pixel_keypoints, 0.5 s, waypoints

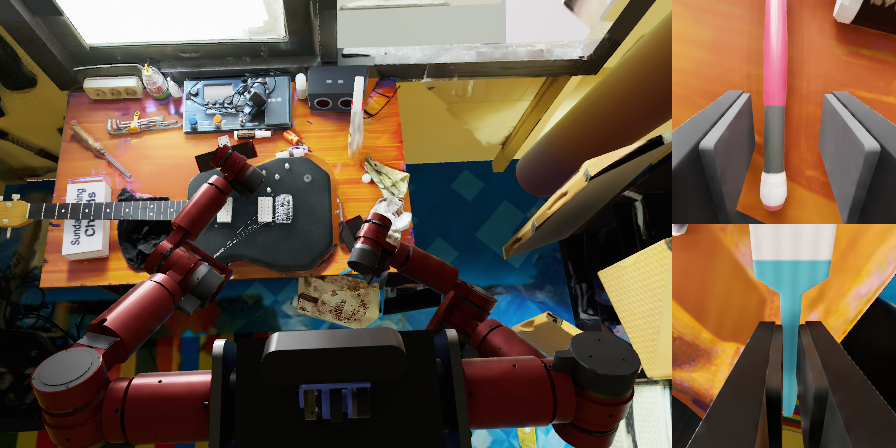R 56 104 1270, -11 39 92, 46 84 -30, 6. L -295 -189 1370, -13 -13 98, 95 -29 9, 31. Camera 1250, -1 -33 -94

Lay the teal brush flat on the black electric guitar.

R530529467519548469523558471 L388389469399387472385394472
